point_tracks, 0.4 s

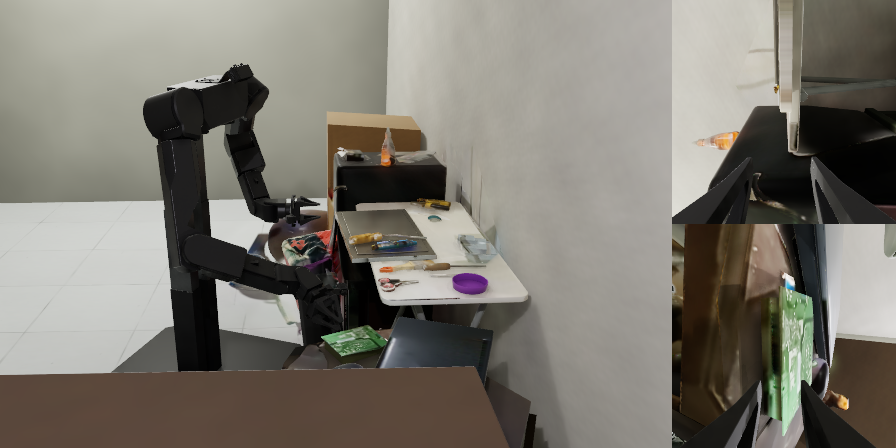R 4 262 1743, 62 61 -49, 21 -73 -65, 30. L -67 -47 2335, 100 0 0, 0 94 34, 44. Camera 884, 0 -94 -34
0: (310.4, 292.7, 1.802)
1: (335.6, 328.9, 1.760)
2: (339.7, 316.8, 1.727)
10: (283.3, 210.8, 2.335)
11: (317.2, 219.1, 2.346)
12: (317.0, 202.1, 2.324)

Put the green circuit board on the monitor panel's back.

0: (315.0, 296.9, 1.789)
1: (340.5, 333.2, 1.745)
2: (344.3, 321.3, 1.713)
10: (283.3, 210.8, 2.335)
11: (317.2, 219.3, 2.346)
12: (317.0, 201.9, 2.323)
